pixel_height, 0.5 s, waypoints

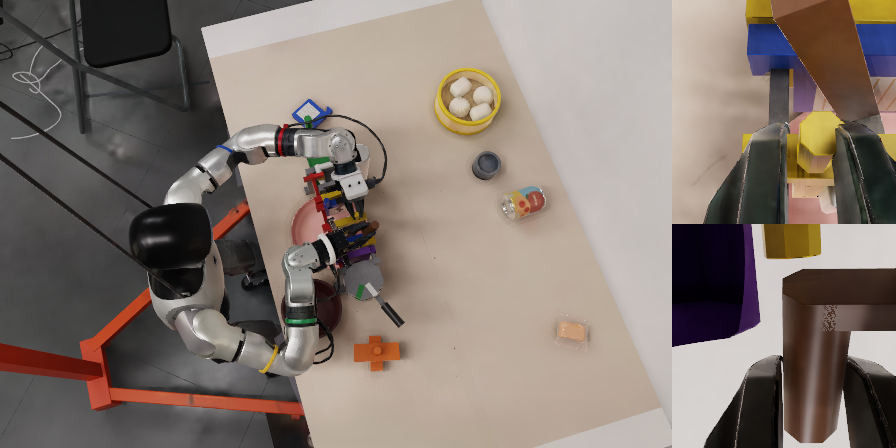R 71 1197 368, 88 17 45, -45 -6 89, 18. L 46 1243 417, 23 67 -71, -95 1 -30, 12. Camera 1413, 0 95 30, 100 0 0

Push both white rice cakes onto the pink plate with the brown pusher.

R369231213499500501482 L358223172499501499488
